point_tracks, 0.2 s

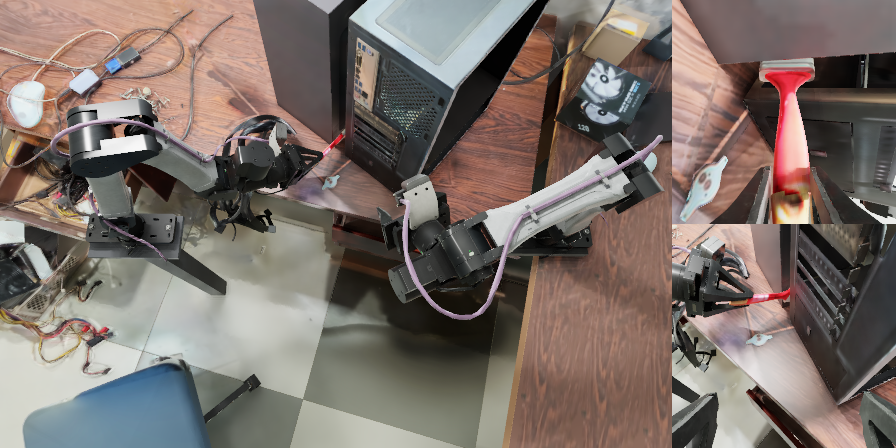R 119 -37 806, -38 -58 72, 90 -42 13, 74. L -46 -151 994, 80 -32 50, 39 -35 -85, 19. Camera 979, -1 -30 -95
0: (434.9, 243.3, 0.719)
1: (377.6, 214.7, 0.800)
2: (422.0, 193.6, 0.812)
10: (270.0, 172.0, 0.934)
11: (318.9, 154.4, 0.977)
12: (312.9, 162.4, 1.011)

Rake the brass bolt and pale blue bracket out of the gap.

0: (434.9, 243.3, 0.719)
1: (377.4, 214.8, 0.800)
2: (422.2, 193.4, 0.812)
10: (266.6, 173.7, 0.928)
11: (314.3, 158.8, 0.982)
12: (311.2, 163.0, 0.999)
